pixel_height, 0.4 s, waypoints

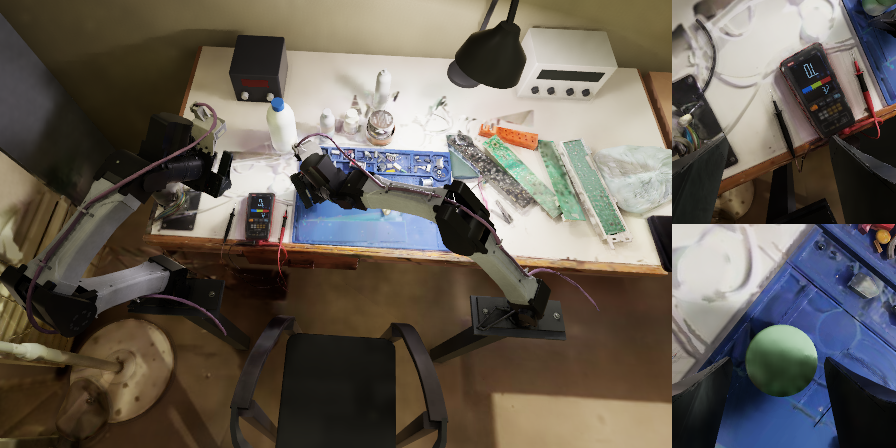R -56 953 554, -45 65 61, 81 0 59, 70. L -271 772 479, 32 74 59, 88 0 -48, 75. Camera 984, 1 91 42, 100 -1 0

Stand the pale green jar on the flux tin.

R313186034500501501463 L215177212
